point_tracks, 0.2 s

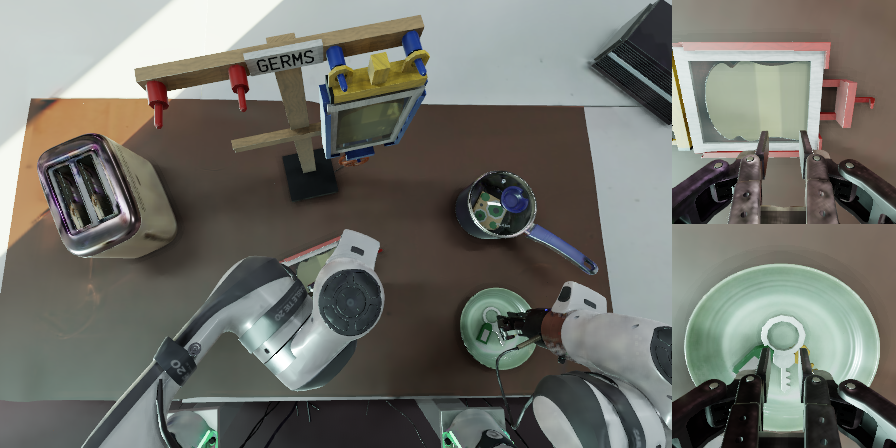R 406 225 670, -2 19 98, 95 -29 8, 24. L 8 117 641, -2 11 99, 92 -38 6, 30. Camera 763, 2 -15 -99
0: (545.0, 327.3, 0.552)
1: (498.6, 321.7, 0.668)
2: (515.4, 315.8, 0.672)
10: (341.8, 280.5, 0.522)
11: (349.7, 271.2, 0.643)
12: (329.5, 279.9, 0.640)

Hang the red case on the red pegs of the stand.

0: (544.8, 327.3, 0.552)
1: (498.4, 321.7, 0.668)
2: (515.3, 315.8, 0.672)
10: (370.1, 254.9, 0.554)
11: (372.4, 253.0, 0.675)
12: (353.1, 261.0, 0.671)
